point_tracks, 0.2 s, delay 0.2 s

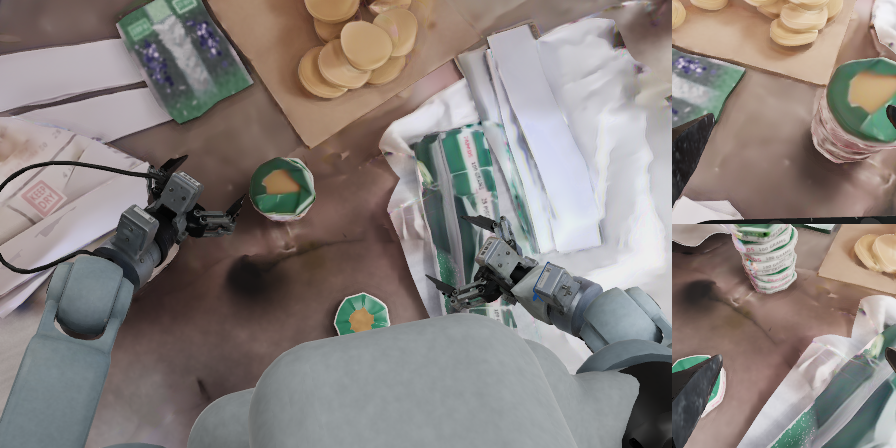R 159 33 1263, -68 -33 66, 53 -84 13, 101. L -175 -72 1257, 42 -54 73, 83 55 -7, 101. Camera 1429, 0 -16 -99
0: (509.4, 275.8, 1.184)
1: (422.3, 280.9, 1.256)
2: (464.3, 211.5, 1.271)
10: (170.7, 219.0, 1.169)
11: (250.6, 198.1, 1.252)
12: (182.8, 152.7, 1.261)

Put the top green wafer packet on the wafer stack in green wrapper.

0: (502.9, 283.3, 1.209)
1: (422.6, 310.0, 1.278)
2: (442.4, 232.3, 1.296)
10: (181.8, 211.0, 1.182)
11: (263.9, 211.0, 1.264)
12: (211.3, 150.2, 1.276)
